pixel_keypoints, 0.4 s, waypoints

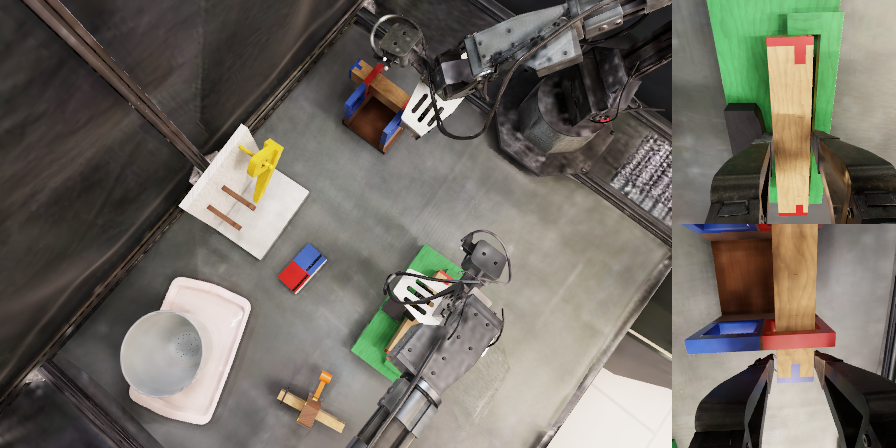R 145 -188 731, -15 7 99, 63 -77 14, 28. L 138 143 691, -4 17 98, 81 58 -7, 28. Camera 766, 0 -18 -98

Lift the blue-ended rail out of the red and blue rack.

R613295500581342503588328497 L609641503605652502573619503
